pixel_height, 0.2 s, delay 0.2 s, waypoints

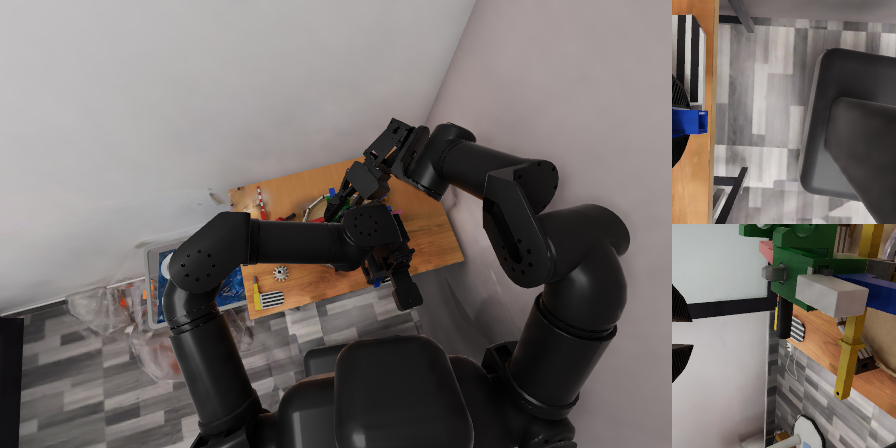R -15 671 229, -62 57 -53, 57 -14 -81, 14. L 93 826 125, -6 99 -16, -95 -11 -29, 16. Camera 908, -1 95 31, 100 1 0

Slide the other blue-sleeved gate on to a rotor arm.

R333221237499500500501 L374291122475479491484
